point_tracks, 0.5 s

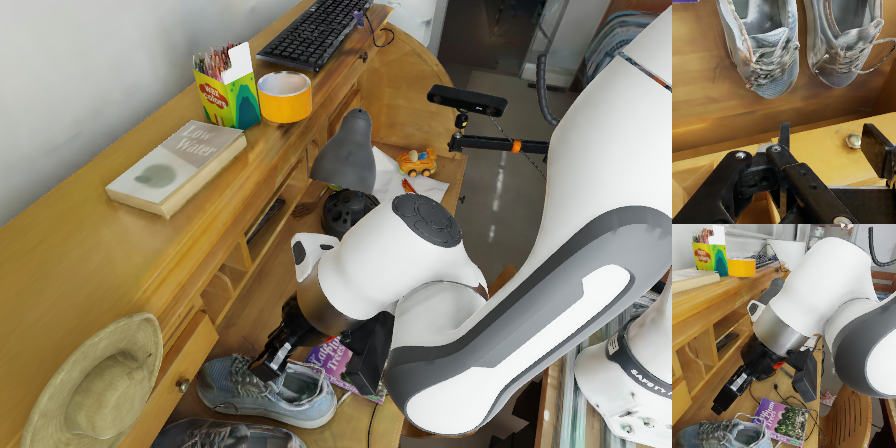R -102 190 553, -55 58 60, -36 49 -80, 55. Camera 776, 0 -68 -74
0: (307.7, 318.8, 0.480)
1: (278.5, 334.9, 0.583)
2: (252.5, 374.3, 0.523)

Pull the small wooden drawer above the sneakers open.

0: (250.6, 354.0, 0.482)
1: (225.6, 362.3, 0.581)
2: (193.5, 404.1, 0.520)
